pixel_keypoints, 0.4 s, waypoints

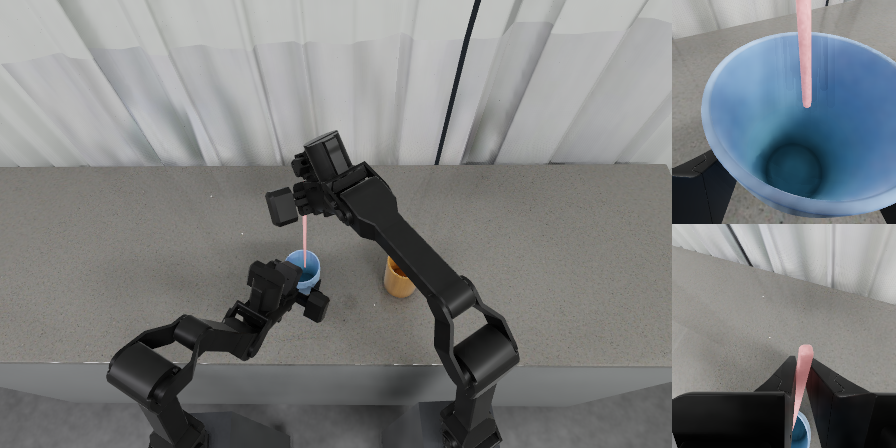R -63 -57 827, -47 -10 88, 86 -30 42, 4. L -75 118 974, 41 -37 83, 88 41 -25, 70. Camera 999, -2 -48 -88

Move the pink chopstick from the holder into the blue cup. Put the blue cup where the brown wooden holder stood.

R496475522463470520472466517 L439619500483590501452566499
